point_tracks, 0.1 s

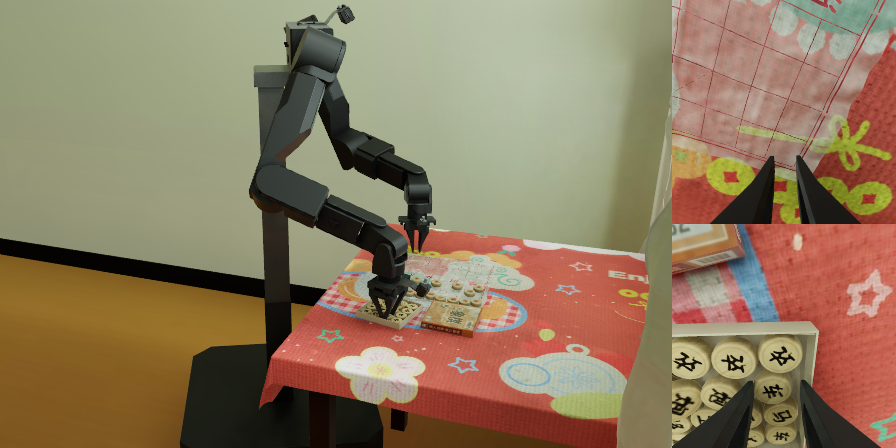R 124 215 1669, -3 95 33, -55 26 -79, 33. L 235 71 2029, 0 97 22, -100 0 -4, 16. Base. Camera 797, 0 -94 -34
0: (390.0, 266.9, 1.630)
1: (392.7, 309.1, 1.691)
2: (381.7, 317.0, 1.648)
10: (417.4, 208.1, 2.002)
11: (410.0, 248.3, 2.028)
12: (422.3, 248.2, 2.029)
base: (0.000, 0.000, 0.000)

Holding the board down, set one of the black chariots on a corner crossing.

0: (390.1, 268.4, 1.631)
1: (392.8, 310.4, 1.691)
2: (381.7, 318.4, 1.649)
10: (417.4, 208.0, 2.002)
11: (410.0, 248.2, 2.028)
12: (422.2, 248.1, 2.029)
